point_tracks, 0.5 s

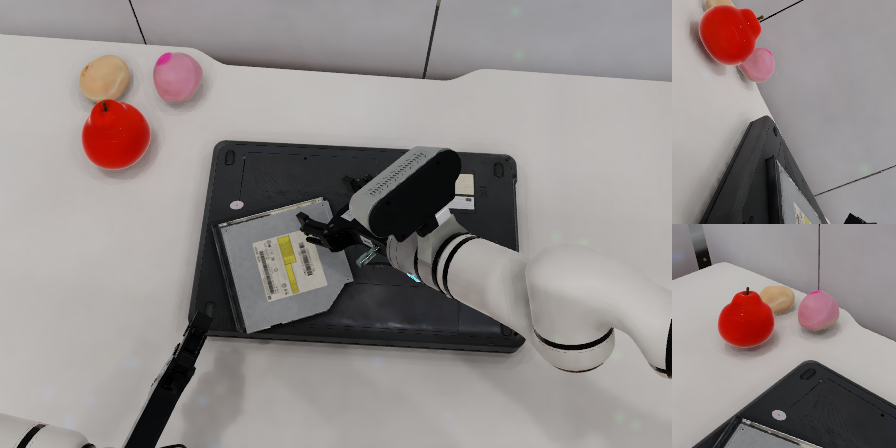R -6 -23 759, -54 -28 80, 74 -61 29, 62. L -139 106 685, 31 -76 58, 41 -44 -80, 22. Camera 782, 0 -41 -91
0: (396.2, 234.9, 0.664)
1: (302.5, 226.2, 0.748)
2: (357.5, 181.8, 0.771)
10: (140.2, 442.6, 0.616)
11: (202.4, 322.8, 0.668)
12: (191.9, 336.3, 0.702)

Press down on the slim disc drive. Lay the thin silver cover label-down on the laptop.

0: (368.3, 214.6, 0.676)
1: (283.0, 229.3, 0.763)
2: (332.8, 182.7, 0.791)
10: (150.2, 468.8, 0.622)
11: (217.5, 353.5, 0.682)
12: (212.0, 370.7, 0.714)
